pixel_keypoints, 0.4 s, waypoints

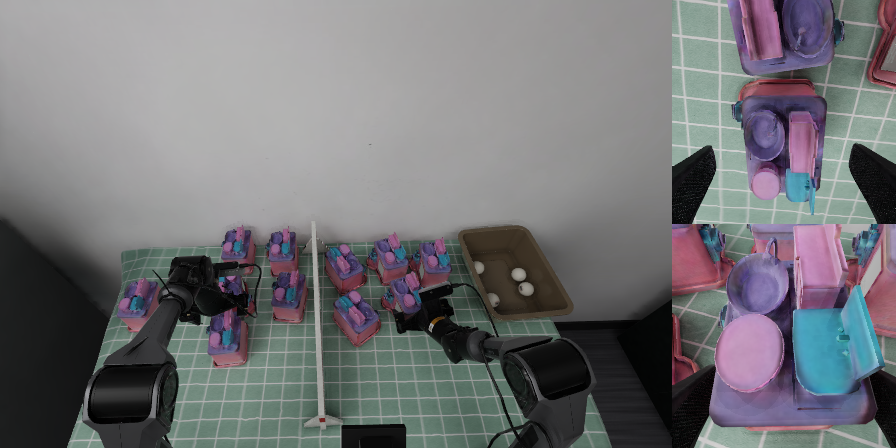R 210 227 945, -23 -11 97, 95 -23 20, 99. L -282 226 852, -2 62 78, 99 -9 9, 99. Camera 919, -1 -66 -75

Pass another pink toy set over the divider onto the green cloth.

R599651500556637499598616501 L378617553415648543365655544
